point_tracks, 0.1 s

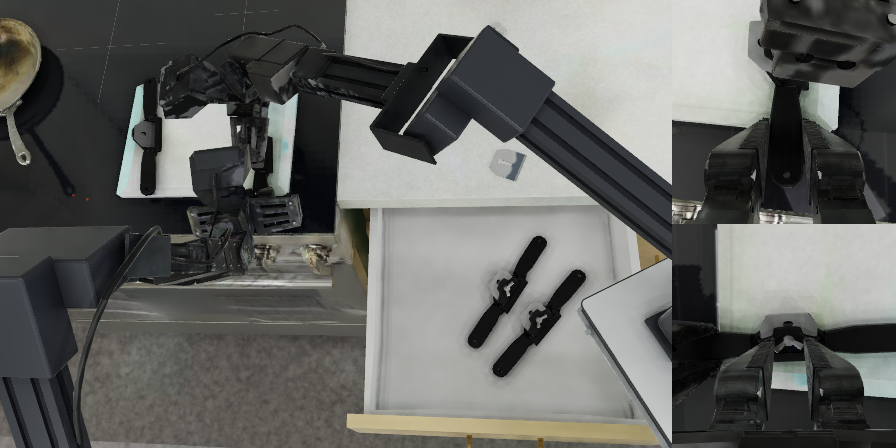R -120 -114 941, -13 38 91, -1 -92 38, 22. L -113 -46 929, 6 -44 90, 99 -11 -12, 24. Camera 850, -16 -35 -92
0: (256.6, 102.4, 0.832)
1: (254.5, 160.0, 0.933)
2: (255.5, 135.1, 0.949)
10: (243.0, 229.1, 0.821)
11: (273.5, 190.8, 0.926)
12: (244.6, 194.2, 0.932)

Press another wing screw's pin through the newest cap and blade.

0: (257.7, 101.9, 0.830)
1: (255.1, 167.5, 0.927)
2: (256.7, 127.1, 0.953)
10: (245.1, 229.2, 0.822)
11: (271.9, 191.5, 0.927)
12: (250.4, 193.9, 0.931)
